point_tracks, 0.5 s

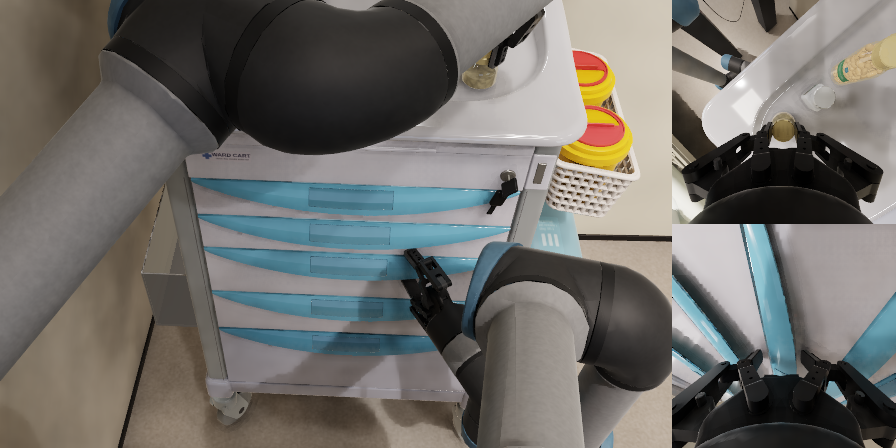R 120 71 1263, -46 -70 54, -3 62 78, 62. L 203 -241 1068, -8 71 70, -74 -51 44, 34. Camera 703, 1 -66 -75
0: (449.9, 324.6, 1.198)
1: (412.4, 252.5, 1.231)
2: (407.3, 281.7, 1.295)
10: (504.0, -34.4, 0.984)
11: (467.7, 40.1, 1.079)
12: (500.1, 56.5, 1.056)

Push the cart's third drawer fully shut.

0: (449.2, 326.2, 1.199)
1: (411.9, 254.3, 1.233)
2: (406.8, 283.5, 1.297)
10: (503.7, -33.0, 0.986)
11: (477.5, 46.4, 1.074)
12: (489.5, 52.5, 1.065)
